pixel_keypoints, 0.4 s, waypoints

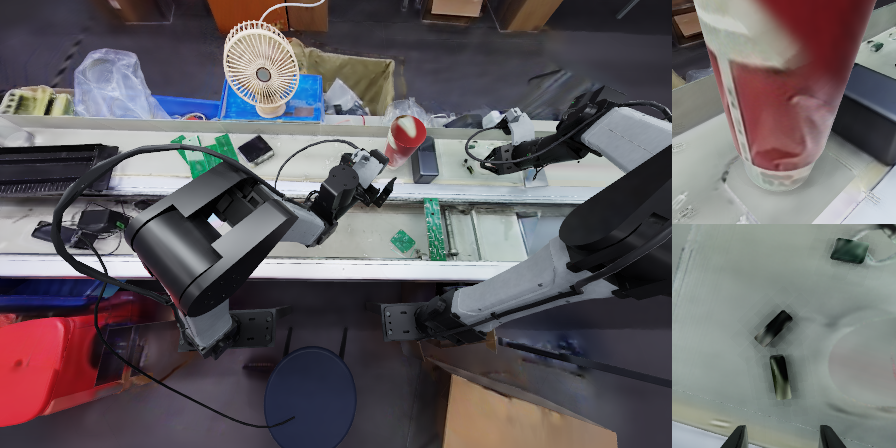R 411 -164 581, -14 -10 98, 96 -26 11, 28. L 105 -141 556, 65 -60 47, 74 65 -19, 98. Camera 559, 3 -32 -95

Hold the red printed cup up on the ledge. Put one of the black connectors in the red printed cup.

R679398605631421583646412587 L531438615575416568541379566
